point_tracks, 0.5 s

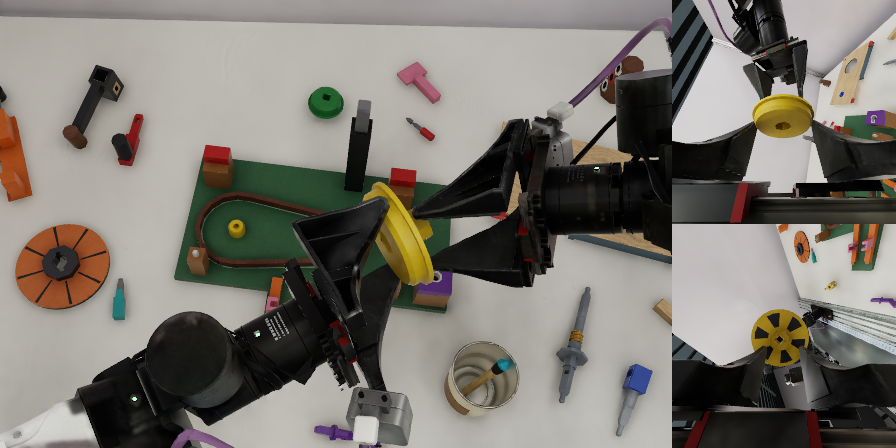R 86 6 586, -89 3 45, 31 76 57, 54. L 42 20 587, 88 -46 14, 20 61 77, 88. Camera 863, 4 -44 -90
0: (587.6, 227.7, 0.533)
1: (427.9, 197.3, 0.566)
2: (447.4, 263.2, 0.607)
10: (259.7, 315.3, 0.571)
11: (394.2, 281.8, 0.629)
12: (376.1, 207.8, 0.546)

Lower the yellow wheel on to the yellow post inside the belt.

0: (570.0, 224.7, 0.538)
1: (414.5, 191.3, 0.574)
2: (433.8, 254.6, 0.615)
10: (259.9, 315.1, 0.571)
11: (391.3, 269.3, 0.613)
12: (380.1, 223.6, 0.562)
